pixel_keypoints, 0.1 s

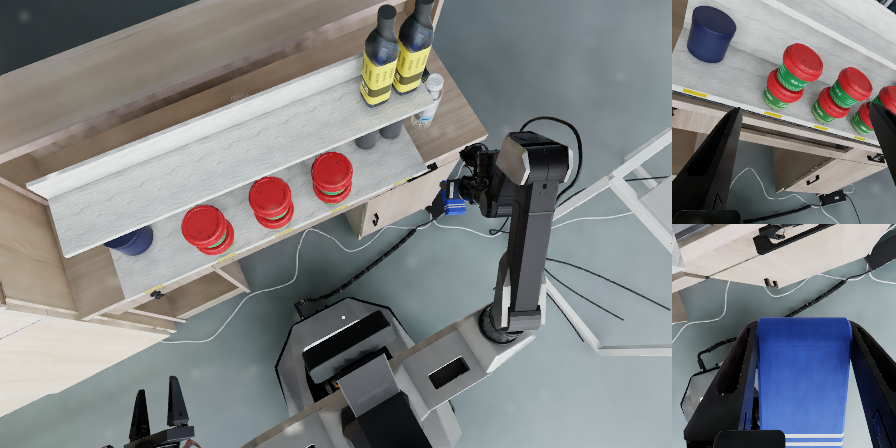R 302 -103 1129, -26 -23 94, 97 -6 25, 50. L -286 270 694, -23 -86 45, 80 -43 -41, 76. Camera 1117, 0 -29 -96

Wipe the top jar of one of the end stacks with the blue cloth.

R638463438598452442616454444 L324842490346707484318724504
